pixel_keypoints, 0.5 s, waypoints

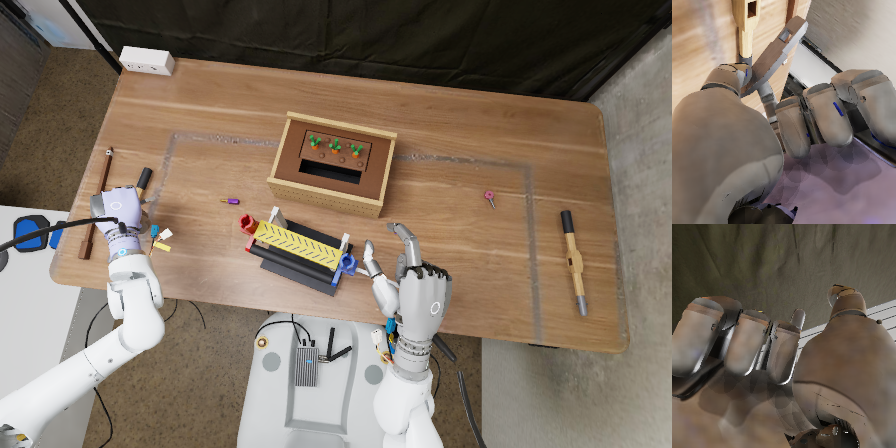R 73 21 562, -40 -77 50, -71 61 36, 34, tips -65 -138 231, -60 -181 231, -30 -142 132, -10 -145 128, 10 -152 121. L -481 -44 833, -45 1 89, -48 -85 -23, 6, tips -50 165 210, -50 180 213, -24 158 120, -4 160 116, 15 166 107. Camera 882, 0 -27 -96

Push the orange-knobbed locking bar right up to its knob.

R655619610601544630584584593t500500500i500500500r500500500l500500500 L333511490316463443316473448r500500500
